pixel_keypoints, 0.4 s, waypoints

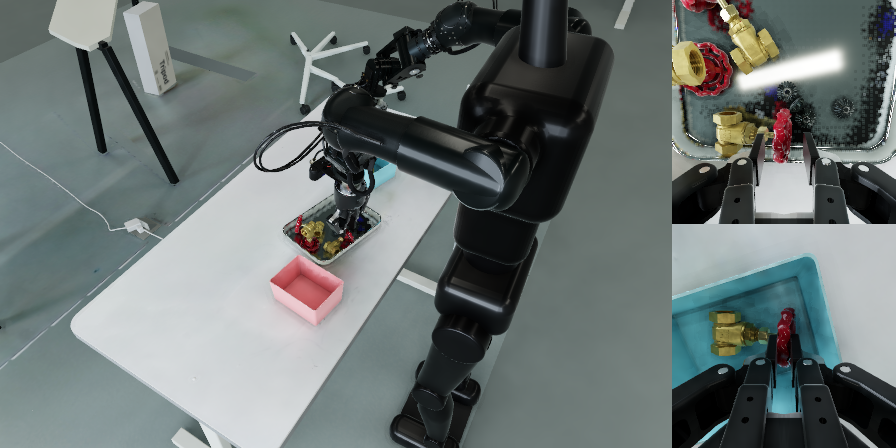R 78 -214 1493, -18 74 65, -41 -65 63, 13. L 27 12 1273, -4 63 78, 68 -55 48, 35. Camera 956, -2 -71 -70

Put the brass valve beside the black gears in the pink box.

R535342502530402499524388505 L513462502513505495507512508
